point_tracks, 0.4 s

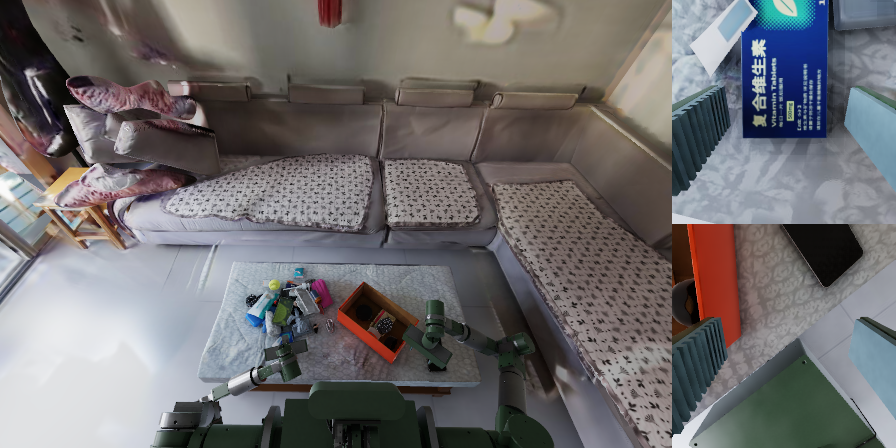R 311 473 1075, 9 58 81, 76 48 -43, 70. L -197 516 1207, -11 38 92, 97 -16 18, 68. Camera 1275, 2 -68 -73
0: (426.4, 345.5, 0.977)
1: (410.5, 345.3, 1.094)
2: (432.3, 361.9, 1.055)
10: (286.6, 350.0, 1.097)
11: (298.6, 347.2, 1.215)
12: (277.2, 352.4, 1.199)

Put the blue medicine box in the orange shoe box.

0: (425.6, 345.1, 0.978)
1: (409.7, 345.1, 1.095)
2: (431.6, 361.6, 1.056)
10: (286.5, 350.0, 1.115)
11: (297.9, 346.9, 1.234)
12: (278.0, 351.8, 1.219)
